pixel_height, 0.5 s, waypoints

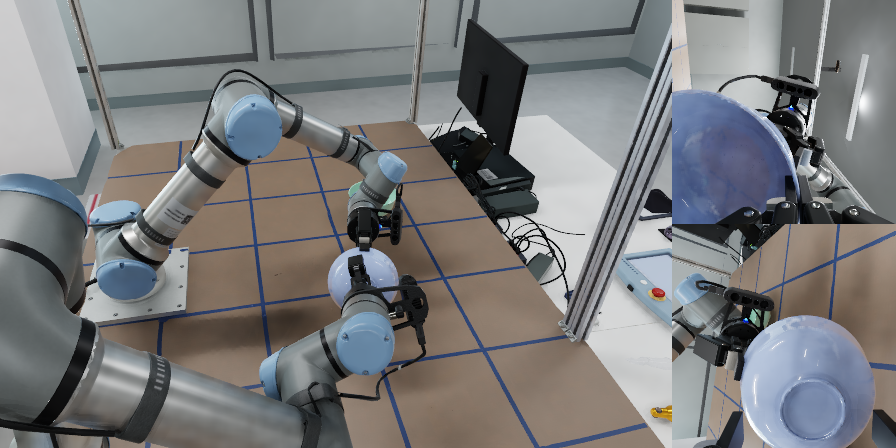R 53 678 712, 5 50 87, 23 84 -49, 88. L 57 666 816, -3 -28 -96, 2 -96 28, 3. Camera 915, 0 59 81, 100 0 0

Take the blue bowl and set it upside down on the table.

R364290234500500500476 L364250249500500500497
